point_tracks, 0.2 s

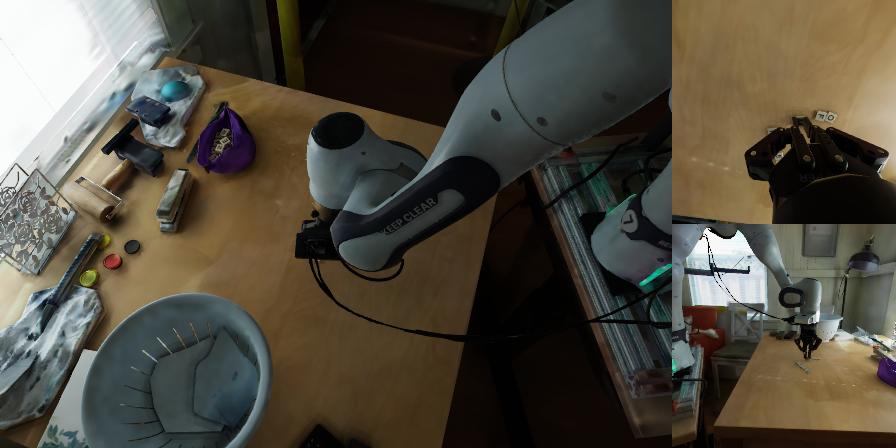R 4 51 894, 1 51 86, -100 -6 4, 17. Camera 821, 0 -50 -86
0: (337.6, 217.8, 0.791)
1: (347.4, 250.5, 0.893)
2: (328.4, 249.3, 0.895)

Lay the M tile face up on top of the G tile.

0: (336.5, 217.9, 0.793)
1: (342.1, 249.9, 0.896)
2: (331.7, 249.2, 0.897)
